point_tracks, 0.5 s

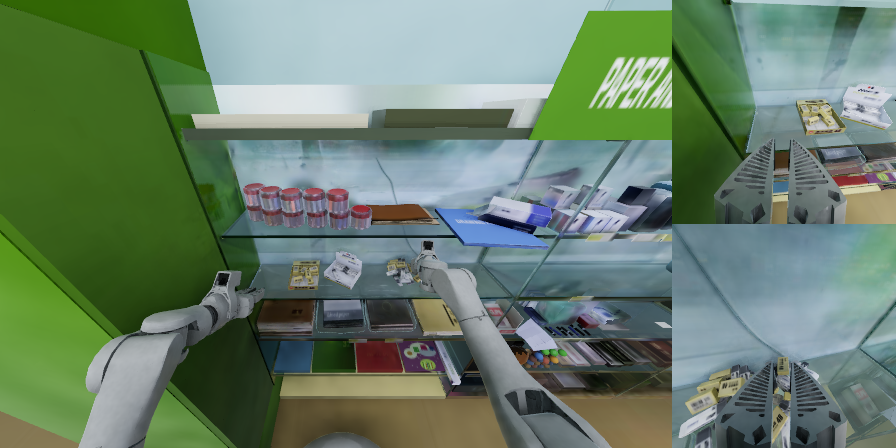R 387 164 849, 33 6 94, 94 5 -33, 29. L -279 238 670, 8 11 99, 100 5 -8, 25. Base. Camera 638, 0 -87 -50
0: (424.7, 264.0, 0.736)
1: (415.8, 259.7, 0.857)
2: (427.7, 261.0, 0.841)
10: (237.7, 300.9, 0.551)
11: (263.8, 291.3, 0.668)
12: (251.8, 290.3, 0.672)
base: (0.000, 0.000, 0.000)

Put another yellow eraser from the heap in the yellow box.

0: (424.4, 264.2, 0.756)
1: (416.1, 260.4, 0.877)
2: (427.8, 261.7, 0.860)
10: (237.7, 300.9, 0.551)
11: (263.8, 291.3, 0.668)
12: (251.7, 290.4, 0.671)
base: (0.000, 0.000, -0.001)
